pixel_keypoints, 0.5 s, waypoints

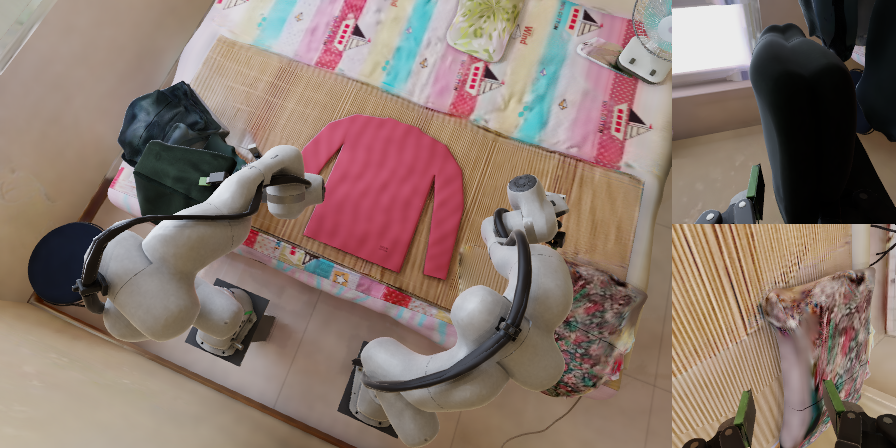R 668 71 1200, 53 52 67, 68 20 -70, 63. L -371 -113 1069, -98 -6 19, 16 28 95, 43. Camera 1338, -1 -28 -96

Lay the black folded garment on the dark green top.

R693542570703570537724575532 L433425595398424569395419606
